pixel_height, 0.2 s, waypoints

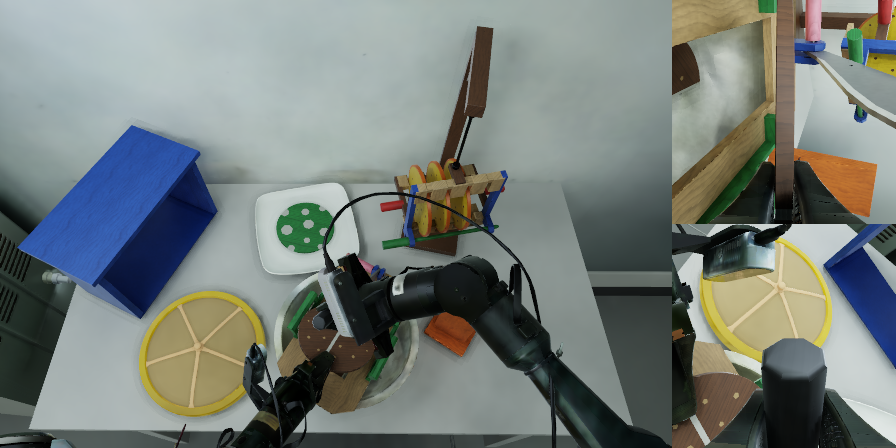R -23 624 220, -74 67 7, -35 -48 80, 20. L -35 771 190, 53 38 76, 22 -93 31, 6. Camera 944, -2 86 51, 100 2 0

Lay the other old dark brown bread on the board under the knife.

R329315320500500500480 L325362173500500500494
